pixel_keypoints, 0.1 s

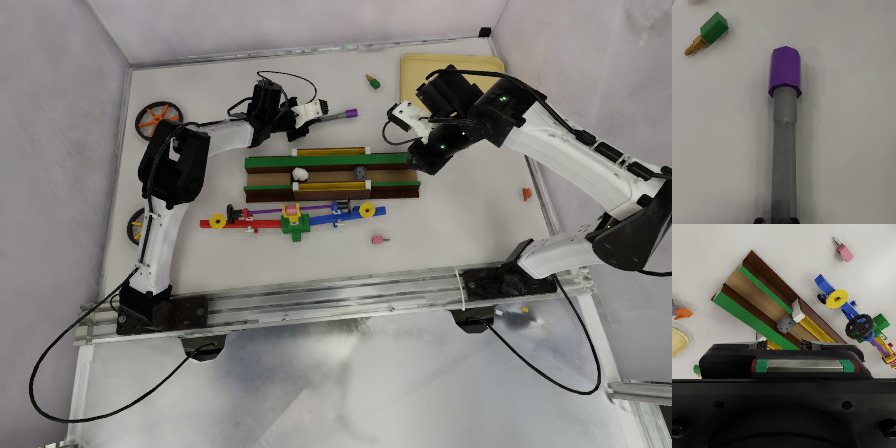R 163 -132 759, -29 14 95, -67 67 -31, 31. L -54 -290 1033, 73 -22 64, 23 97 7, 10. Camera 885, -2 -36 -93

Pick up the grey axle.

R614372500588391501571416499 L445344493481346493479335494
